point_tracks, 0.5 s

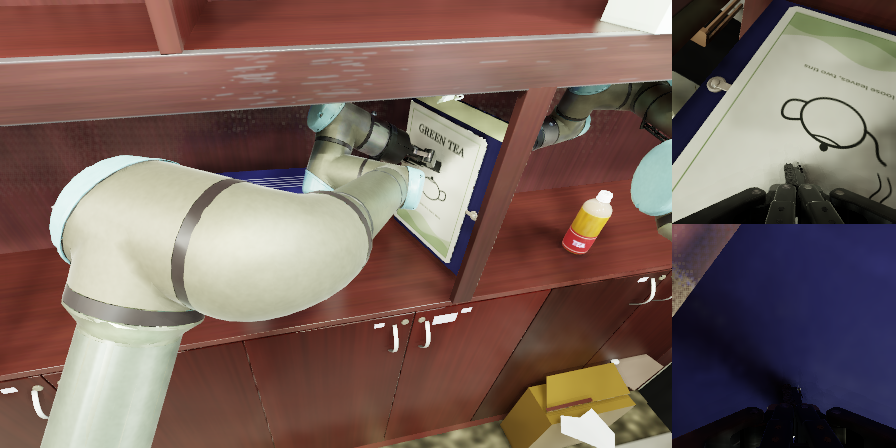R 335 -171 852, -93 31 -19, 35 91 -21, 0. L 230 -135 809, 83 24 51, -47 -21 86, 1. Camera 688, 1 -77 -64
0: (514.5, 140.7, 0.875)
1: (471.7, 150.2, 0.854)
2: (475.2, 157.4, 0.850)
10: (396.9, 147.6, 0.748)
11: (432.0, 165.6, 0.818)
12: (438.4, 166.1, 0.800)

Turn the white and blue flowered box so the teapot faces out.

0: (524.3, 140.6, 0.879)
1: (482.6, 150.5, 0.857)
2: (486.3, 157.6, 0.853)
10: (428.0, 155.1, 0.715)
11: (460.3, 171.6, 0.789)
12: (467.7, 172.2, 0.772)
